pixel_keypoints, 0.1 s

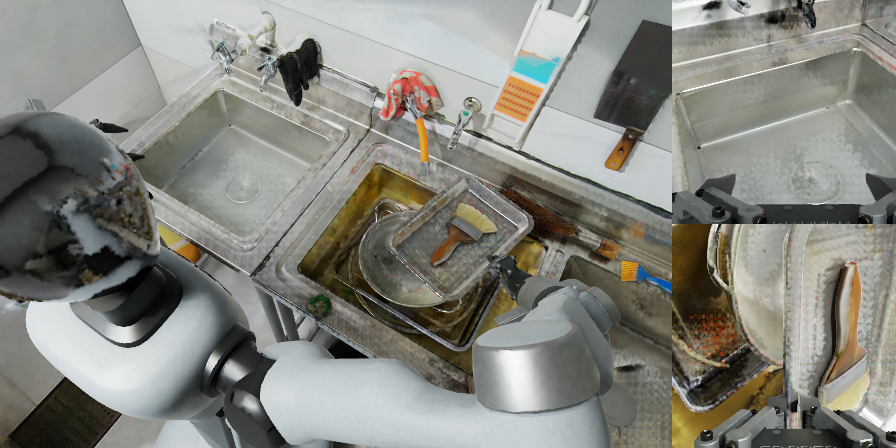R 331 78 937, -9 -25 96, -50 -83 -26, 10. L -496 -201 1087, 66 -10 74, 57 71 -41, 102. Camera 1132, -1 -53 -85

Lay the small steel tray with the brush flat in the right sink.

R693598486671572487667560490
